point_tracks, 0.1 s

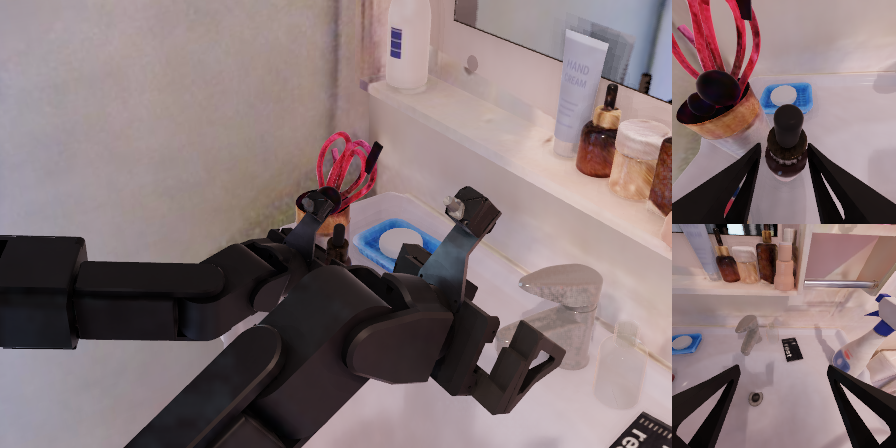R 138 81 642, 78 8 61, 53 42 -74, 99. L -3 54 1022, 58 -4 81, 72 49 -49, 51. Camera 636, 0 -85 -52
0: (397.1, 322.4, 0.568)
1: (458.6, 288.5, 0.686)
2: (560.4, 363.9, 0.598)
10: (273.4, 274.2, 0.924)
11: (353.4, 280.0, 1.004)
12: (313.9, 251.4, 1.039)

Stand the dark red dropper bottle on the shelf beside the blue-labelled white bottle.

0: (397.1, 319.1, 0.568)
1: (458.7, 285.7, 0.686)
2: (560.6, 360.7, 0.598)
10: (274.7, 274.4, 0.922)
11: (354.8, 280.6, 1.002)
12: (315.6, 252.0, 1.037)
